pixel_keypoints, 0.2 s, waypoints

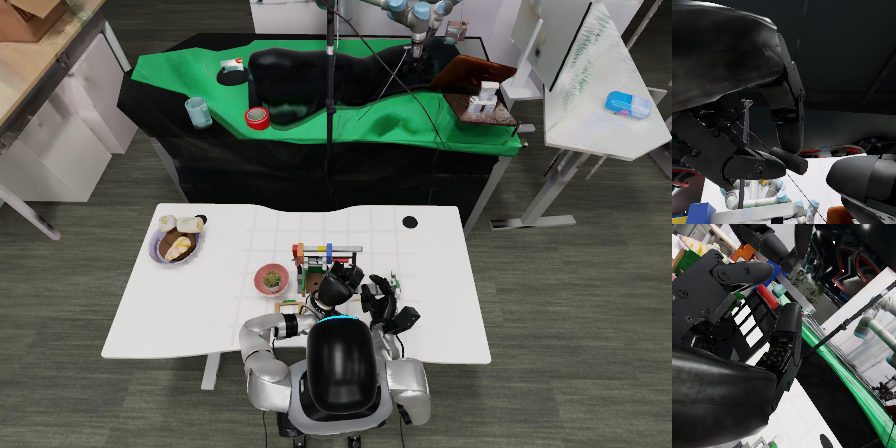R 93 166 1021, -59 -78 -20, 49 -55 68, 28, tips -9 70 128, 0 108 126, -44 50 62. L 55 128 1002, 48 -55 68, -64 30 71, 11, tips -14 -78 124, -12 -99 123, -52 -47 58. Camera 1138, -1 -57 -82

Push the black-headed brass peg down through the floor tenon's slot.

R554635497529594497534581492t500500500i500500500 L499613500517569496522567504i500500500
